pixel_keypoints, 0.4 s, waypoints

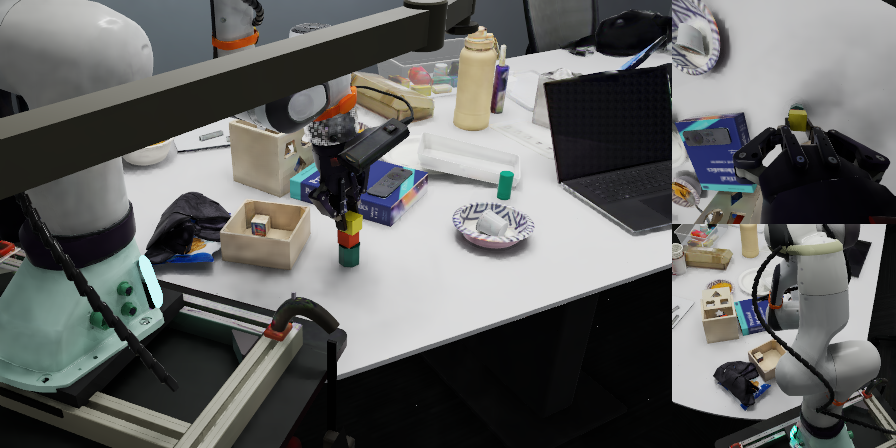R 20 -9 1160, 16 81 56, -65 51 -56, 32. Camera 666, 0 -86 -50

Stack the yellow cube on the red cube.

R500401500515485492507494508
